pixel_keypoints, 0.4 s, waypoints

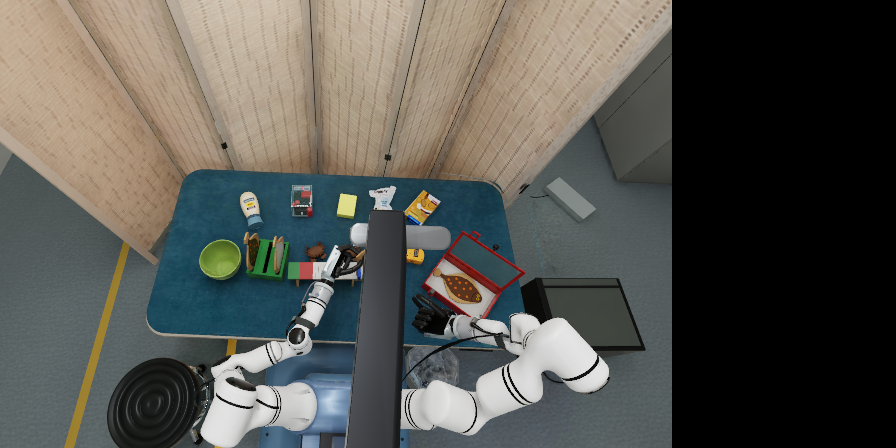R 231 211 1025, -49 -82 30, -18 43 88, 24, tips -30 82 134, -35 120 133, -30 80 72, -46 84 67, -64 89 60. L 82 108 1107, 92 -27 -28, -9 -84 53, 6, tips 32 90 129, 38 111 128, 32 81 71, 49 85 65, 66 90 57. Camera 1297, 2 -45 -89

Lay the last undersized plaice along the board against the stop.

R622676660604638609600629616t500501500m500500500 L493588503518547509520551509t500500500m500500500
